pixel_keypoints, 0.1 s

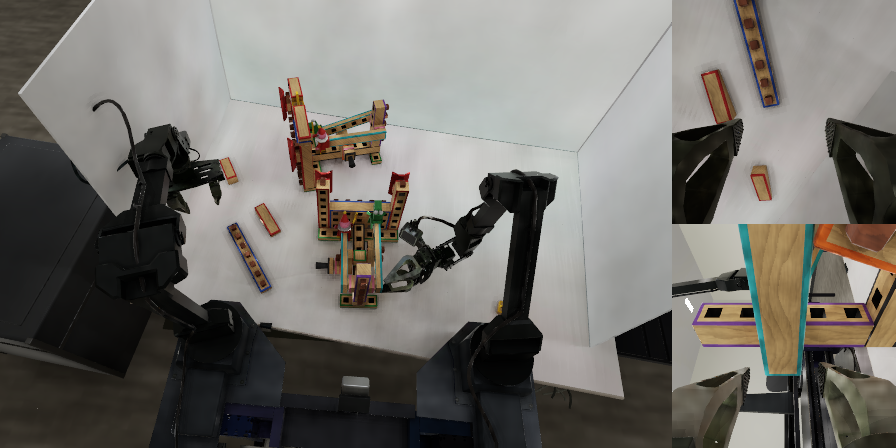R 118 139 925, -89 39 -24, -1 50 86, 55. L -307 -45 916, 6 53 85, -95 29 -12, 61. Camera 996, 1 -50 -87

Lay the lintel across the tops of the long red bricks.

R597557494558581491553600498 L349412520354472515384458515
